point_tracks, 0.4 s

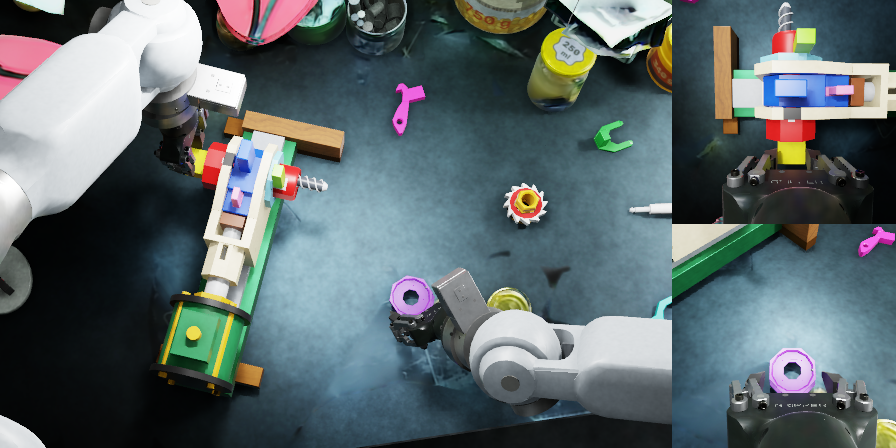R 105 102 1288, -27 -14 95, 84 -52 17, 68. L -181 -81 1236, 2 33 94, -23 92 -32, 33. Camera 1278, 0 -31 -95
0: (448.9, 321.1, 1.174)
1: (386.9, 317.6, 1.281)
2: (441.4, 282.6, 1.295)
10: (178.7, 121.0, 1.123)
11: (189.0, 179.6, 1.228)
12: (200.3, 142.8, 1.245)

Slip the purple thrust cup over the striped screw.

0: (446.6, 321.1, 1.181)
1: (397.8, 309.7, 1.291)
2: (427.2, 290.9, 1.299)
10: (178.6, 120.9, 1.123)
11: (192.5, 168.1, 1.233)
12: (196.9, 154.1, 1.240)
